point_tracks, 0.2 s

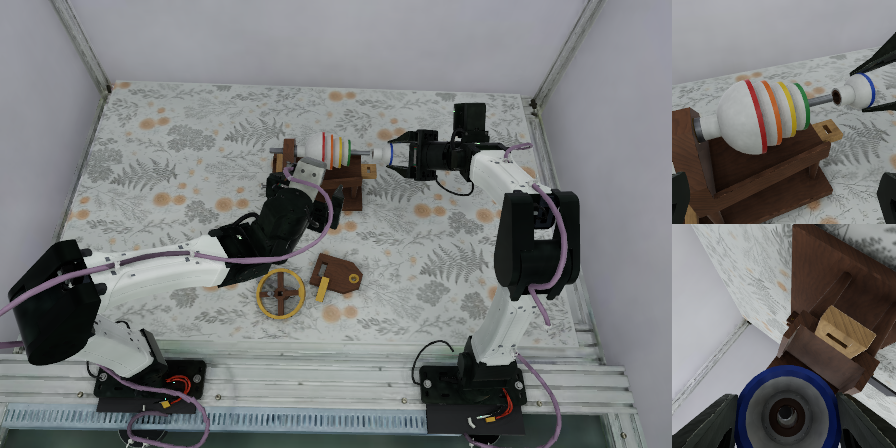R 121 -149 1022, -76 -12 64, -2 99 15, 47. L -37 -76 886, 33 -62 72, 93 32 -15, 91. Camera 956, 3 -49 -87
0: (443.5, 155.8, 0.944)
1: (393.5, 138.3, 1.017)
2: (392.2, 170.1, 1.027)
10: (290.2, 222.8, 0.800)
11: (344.0, 192.2, 0.878)
12: (288.1, 173.6, 0.895)

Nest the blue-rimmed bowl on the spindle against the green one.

0: (440.7, 155.9, 0.942)
1: (391.4, 139.7, 1.016)
2: (390.1, 168.3, 1.025)
10: (290.2, 222.7, 0.800)
11: (344.0, 192.2, 0.878)
12: (288.1, 173.6, 0.895)
